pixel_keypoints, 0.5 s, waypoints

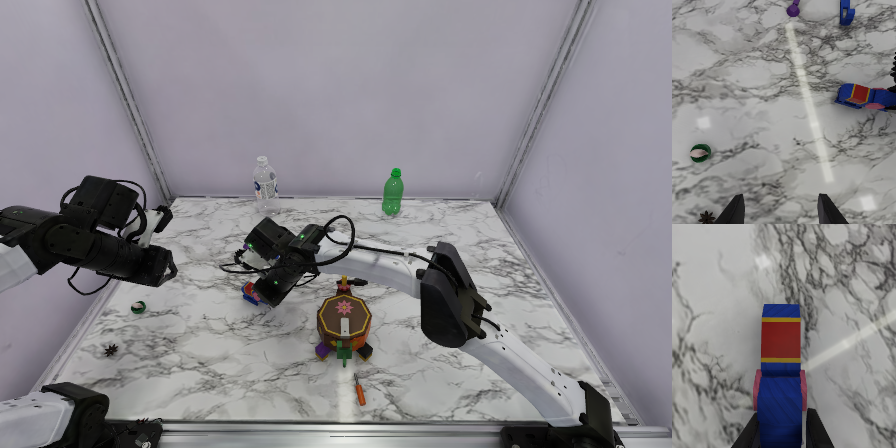R -160 162 747, -45 49 74, 50 -55 67, 22. L -338 89 621, 10 32 94, 98 15 -16, 46. Camera 659, 1 -77 -64

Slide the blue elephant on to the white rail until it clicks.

R455542397431584417441571409 L282548504345573503312563504
